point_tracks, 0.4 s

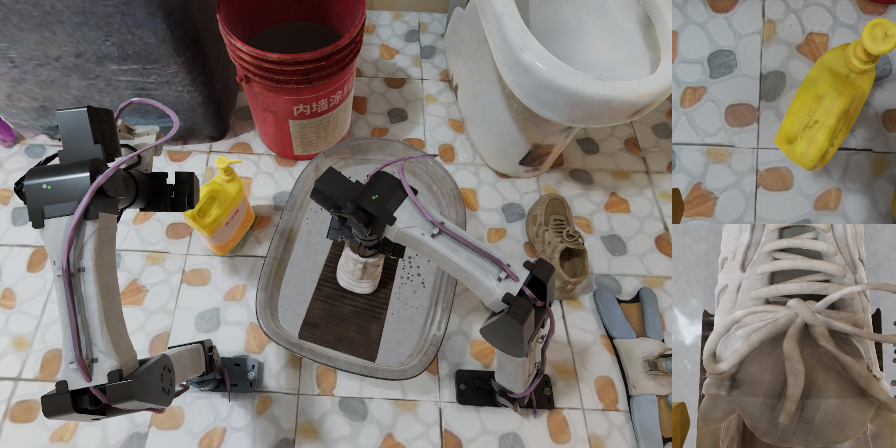R 64 27 795, 7 19 98, 96 24 -12, 93. L -304 -59 684, -1 -8 100, 100 1 1, 94. Camera 922, 1 -42 -91
0: (368.3, 226.2, 0.677)
1: (340.4, 230.4, 0.801)
2: (395.6, 244.4, 0.788)
10: (123.1, 189.4, 0.565)
11: (192.8, 190.1, 0.685)
12: (126.0, 189.1, 0.684)

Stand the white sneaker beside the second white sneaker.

0: (368.2, 228.0, 0.725)
1: (341.1, 236.5, 0.847)
2: (393.5, 250.7, 0.832)
10: (123.0, 189.4, 0.565)
11: (192.8, 190.2, 0.685)
12: (126.0, 189.1, 0.683)
